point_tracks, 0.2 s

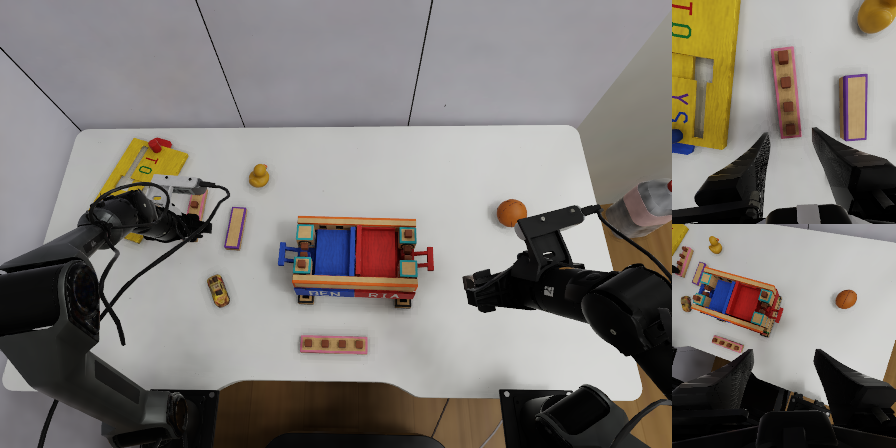R 233 76 629, -21 0 98, 96 -19 21, 82. L -316 12 888, 6 14 99, 100 4 -6, 55. Camera 854, -4 -40 -92
0: (553.8, 288.7, 0.512)
1: (464.5, 283.9, 0.618)
2: (525.9, 268.9, 0.639)
10: (155.4, 221.4, 0.769)
11: (200.6, 230.8, 0.885)
12: (165.1, 229.2, 0.890)

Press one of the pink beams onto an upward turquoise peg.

0: (553.9, 288.5, 0.512)
1: (464.6, 283.9, 0.618)
2: (525.7, 269.0, 0.640)
10: (161.8, 223.5, 0.792)
11: (205.2, 232.3, 0.908)
12: (170.3, 230.8, 0.913)
